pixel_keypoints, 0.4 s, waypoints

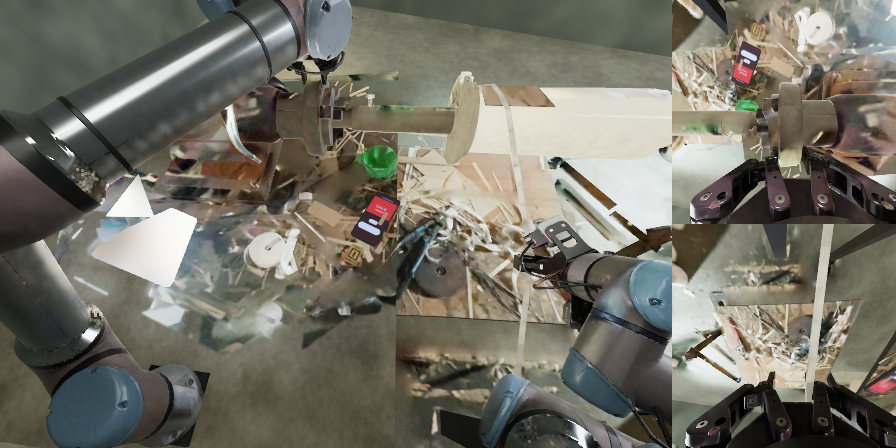R 421 77 649, 12 -3 99, -99 -7 12, 50. L -50 -337 701, 9 26 96, -99 -8 12, 40. Camera 744, -7 -48 -88

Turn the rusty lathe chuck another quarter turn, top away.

R721566500702553500671550499 L473200554477273537485274543
